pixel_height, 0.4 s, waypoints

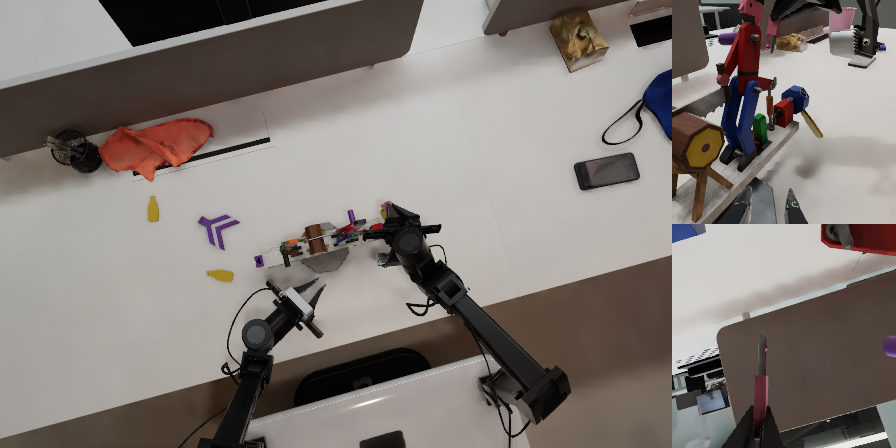R 119 1129 222, -27 57 78, -95 -28 -12, 5. L -40 1198 56, 70 16 70, 71 -1 -71, 19. Camera 1353, 0 99 16, 100 0 0

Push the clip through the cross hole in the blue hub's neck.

R390220180503488475495 L318285154500499499501
